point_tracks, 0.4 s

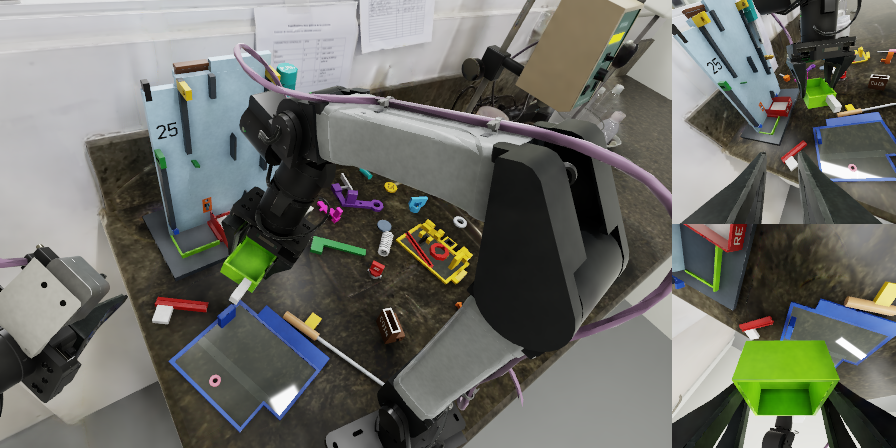R -119 51 539, -49 68 55, 83 56 4, 53. L -242 73 394, 34 -34 88, 73 69 -2, 26. Camera 597, 20 -64 -74
0: (287.3, 199.4, 0.473)
1: (230.6, 245.3, 0.538)
2: (273.6, 274.1, 0.540)
10: (-36.0, 372.8, 0.289)
11: (118.8, 309.4, 0.394)
12: (87.3, 278.7, 0.395)

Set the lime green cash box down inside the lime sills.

0: (260.0, 185.5, 0.422)
1: (206.3, 232.2, 0.492)
2: (223.5, 250.4, 0.493)
10: (-52.4, 381.3, 0.273)
11: (114.1, 316.9, 0.379)
12: (85.4, 282.1, 0.378)
